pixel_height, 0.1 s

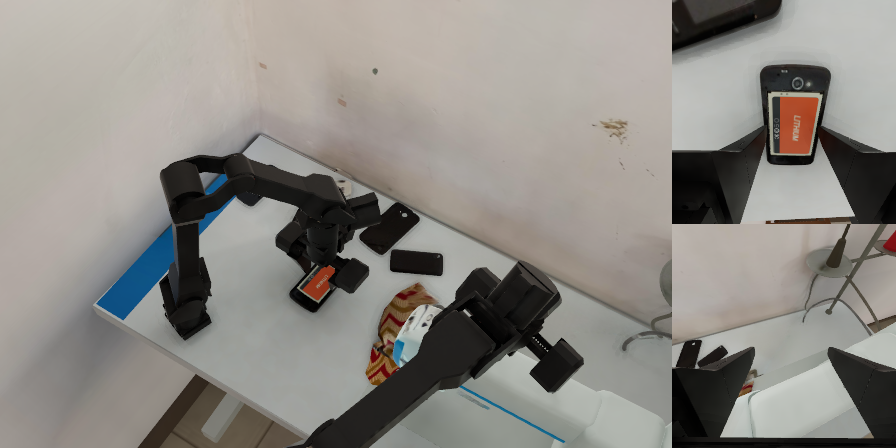R 291 848 419, 60 66 45, 61 -2 -79, 86. L -27 1109 646, -4 100 -6, 80 0 -60, 57. Camera 1133, 0 82 57, 100 0 0

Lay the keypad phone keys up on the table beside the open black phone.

R534322285 L320276030500500500501
